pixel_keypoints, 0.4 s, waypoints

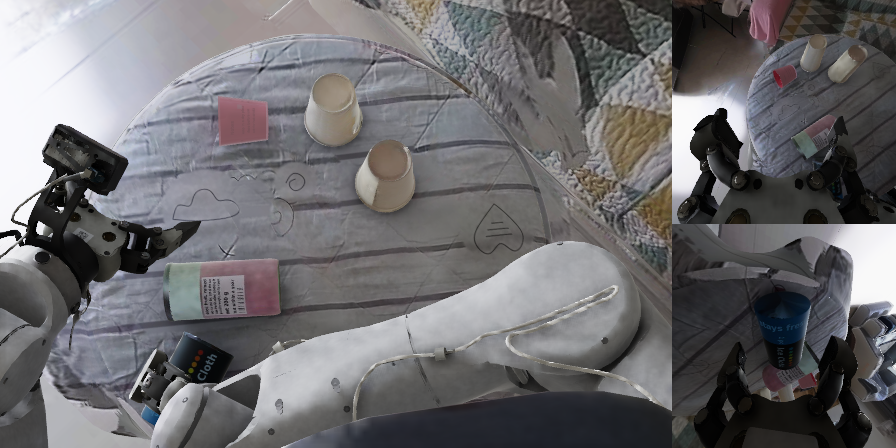R -169 193 951, -28 3 96, -84 -49 -24, 106. L -200 -32 865, 39 -55 74, 88 46 -12, 121. Camera 1028, 0 -24 -97

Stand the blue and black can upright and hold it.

R364778531399784527301712527 L237554500366501500251408500
